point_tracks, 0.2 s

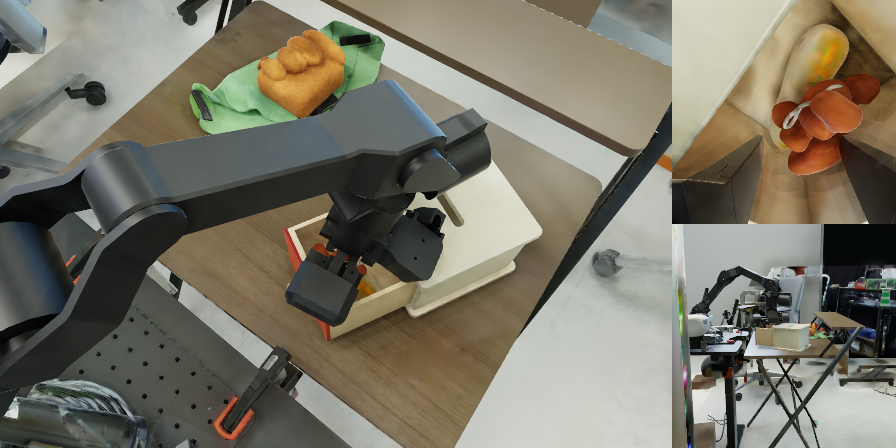R 4 33 584, -17 35 92, -43 81 -40, 47. Camera 610, 0 -45 -90
0: (362.4, 213.6, 0.474)
1: (351.4, 228.8, 0.597)
2: (326.3, 278.0, 0.571)

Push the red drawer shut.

0: (362.2, 213.8, 0.474)
1: (351.4, 228.6, 0.597)
2: (326.0, 278.5, 0.570)
